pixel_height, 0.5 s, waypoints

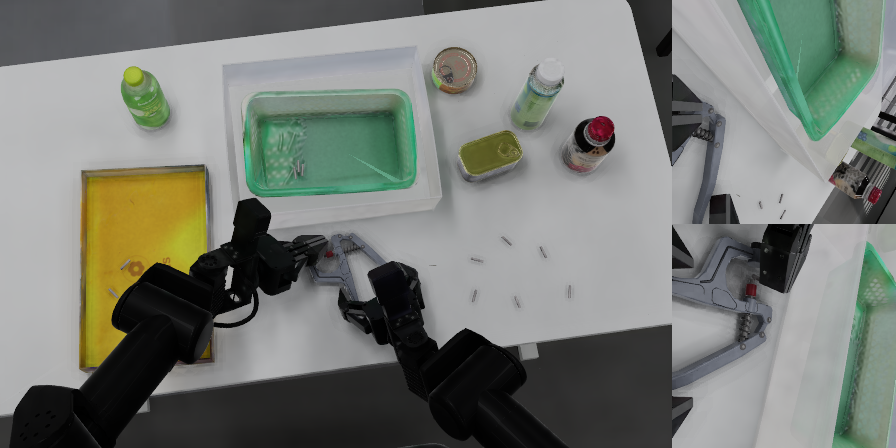R 56 1354 290, -32 64 70, 91 0 42, 91. L -29 1335 340, 76 50 42, 62 -37 -69, 3. Camera 1368, 0 96 27, 100 0 0

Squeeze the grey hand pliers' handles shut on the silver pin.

R371282018499498500475 L318247034500500500497
